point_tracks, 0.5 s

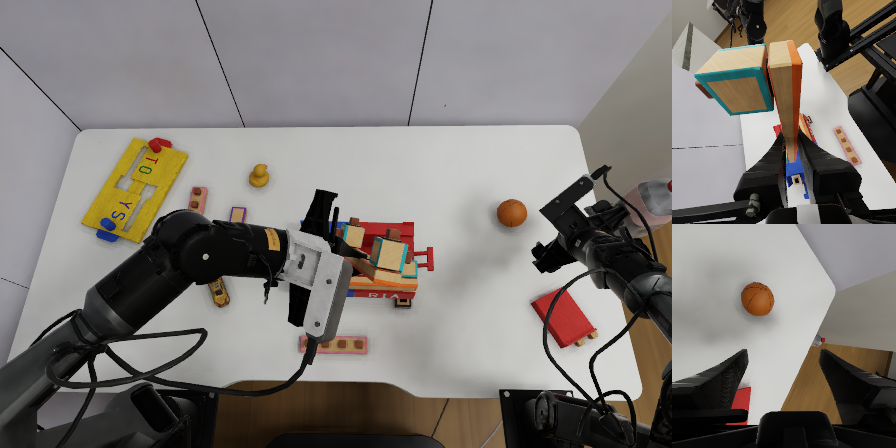R 420 12 787, 20 -19 96, 74 -62 -28, 96. L 24 50 564, 74 13 66, -21 98 4, 16. Camera 854, -4 -40 -92
0: (589.4, 245.8, 0.672)
1: (538.1, 249.4, 0.803)
2: (594.4, 210.4, 0.771)
10: (279.0, 254.3, 0.484)
11: (351.7, 275.4, 0.564)
12: (357.5, 249.0, 0.563)

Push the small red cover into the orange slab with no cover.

0: (606.3, 263.4, 0.678)
1: (552.7, 282.2, 0.802)
2: (609.3, 248.3, 0.788)
10: (279.1, 254.2, 0.484)
11: (353.0, 269.6, 0.564)
12: (356.3, 254.7, 0.563)
